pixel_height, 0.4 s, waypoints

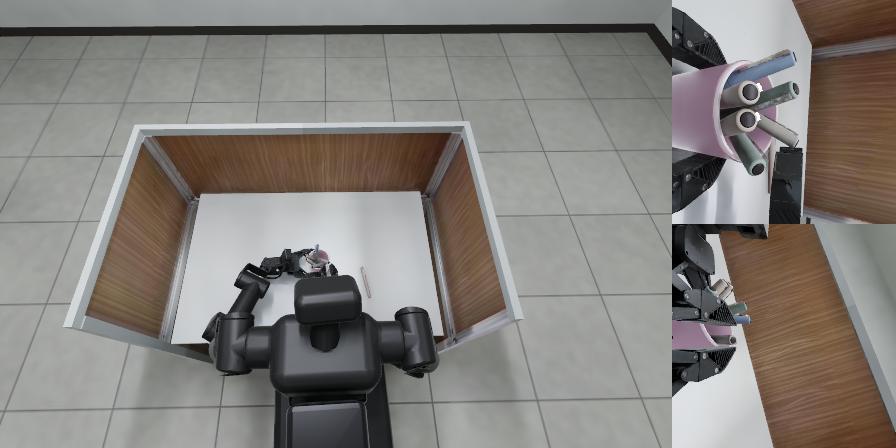R -23 1285 473, -15 -3 99, 94 32 15, 26. L -55 1363 518, 93 31 18, 19 0 -98, 88. Camera 1400, 0 89 46, 100 0 0

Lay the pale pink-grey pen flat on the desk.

R328262116500500500496 L322263038500500500492
